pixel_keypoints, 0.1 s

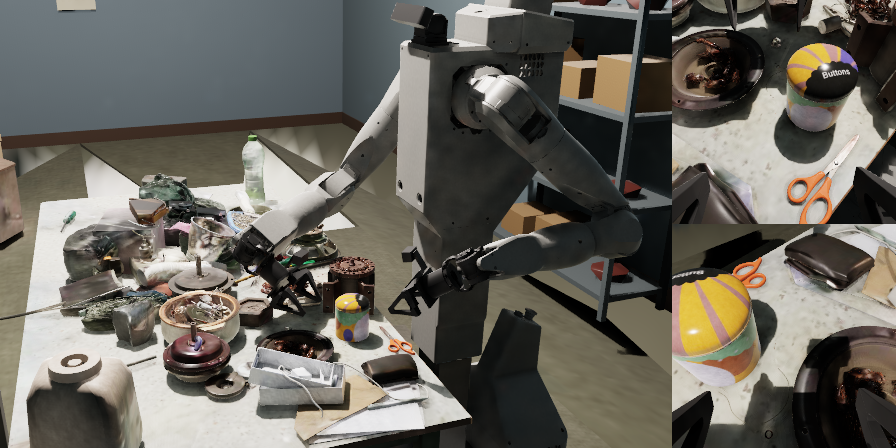R -66 200 1823, 75 64 -14, -43 31 -85, 89. L 151 182 1732, -74 42 53, 43 -31 85, 89. Camera 912, 0 -94 -34

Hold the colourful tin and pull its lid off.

R436573513482601516464628512 L597583523564598521550626521
